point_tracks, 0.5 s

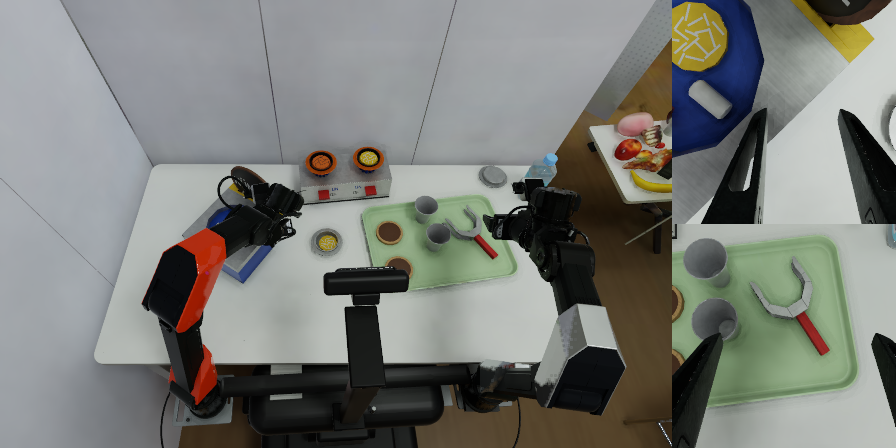R 373 -11 872, -1 -30 95, 100 0 2, 86. L -164 12 989, -14 -3 99, 97 -19 14, 41. Camera 955, 1 -53 -85
0: (533.1, 237.2, 0.758)
1: (482.4, 219.2, 0.871)
2: (530.5, 219.2, 0.873)
10: (268.9, 230.9, 0.871)
11: (282.1, 226.3, 0.993)
12: (257.7, 231.1, 0.985)

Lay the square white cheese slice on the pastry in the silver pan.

0: (533.1, 237.3, 0.758)
1: (482.4, 219.2, 0.871)
2: (530.3, 219.3, 0.873)
10: (253.4, 223.8, 0.871)
11: (256.9, 220.2, 0.993)
12: (235.3, 232.1, 0.974)
